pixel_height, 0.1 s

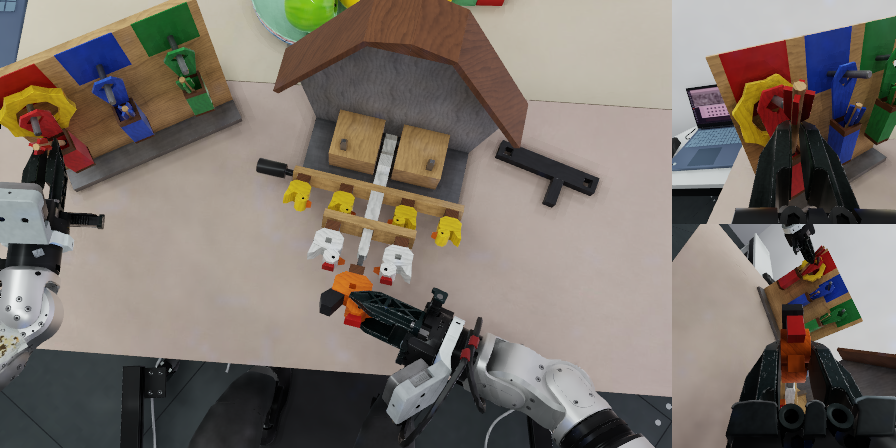R 23 658 75, -89 13 43, 13 -85 52, 18. L -296 622 232, 0 3 100, 99 15 -1, 6. Camera 820, 0 97 24, 100 0 0

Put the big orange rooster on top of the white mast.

R358306162500500500482 L050146186497499500494
